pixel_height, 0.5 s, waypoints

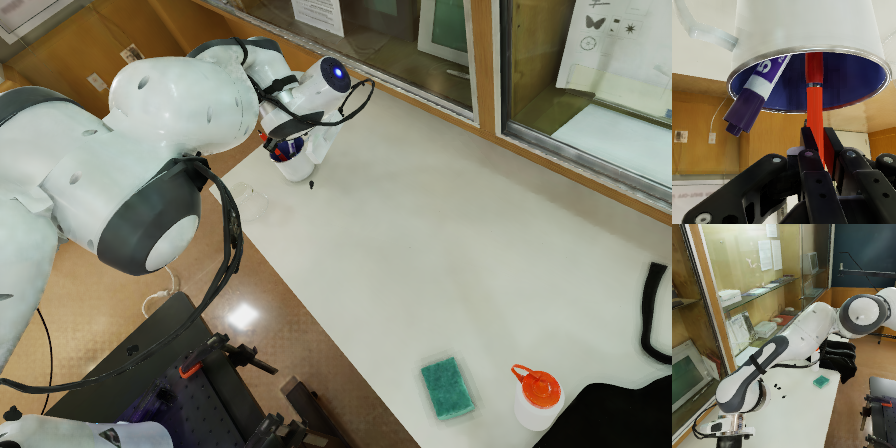R -387 596 731, -72 60 35, -45 -2 -89, 12. Camera 714, -28 78 57, 94 33 0

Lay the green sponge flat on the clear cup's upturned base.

R273139118501502499515
